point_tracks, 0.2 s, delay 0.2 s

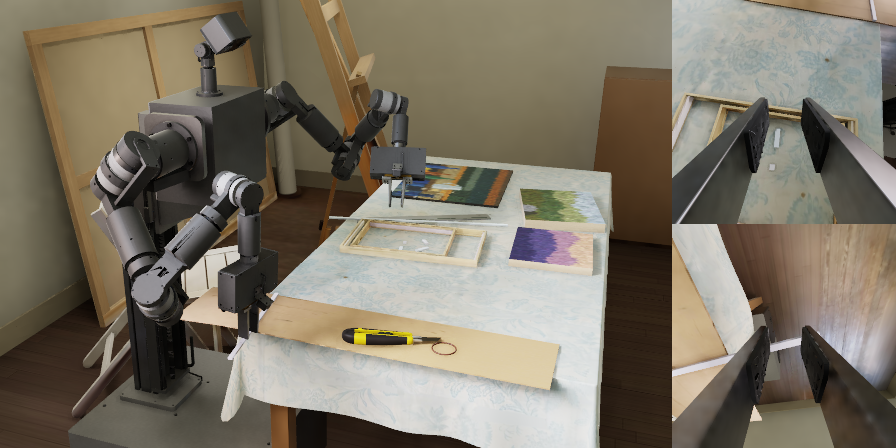R -187 225 1609, -5 94 35, -48 28 -83, 25. L 169 -62 2122, -8 95 -31, -99 -4 13, 26. Camera 823, 0 -94 -34
0: (248.9, 278.0, 1.567)
1: (254.4, 325.0, 1.627)
2: (242.3, 333.4, 1.590)
10: (398.3, 162.5, 2.159)
11: (388.0, 201.5, 2.125)
12: (404.2, 202.1, 2.119)

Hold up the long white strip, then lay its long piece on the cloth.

0: (255.5, 274.3, 1.602)
1: (259.9, 322.0, 1.658)
2: (245.5, 328.2, 1.624)
10: (398.9, 162.6, 2.160)
11: (388.5, 201.7, 2.127)
12: (404.6, 202.3, 2.122)
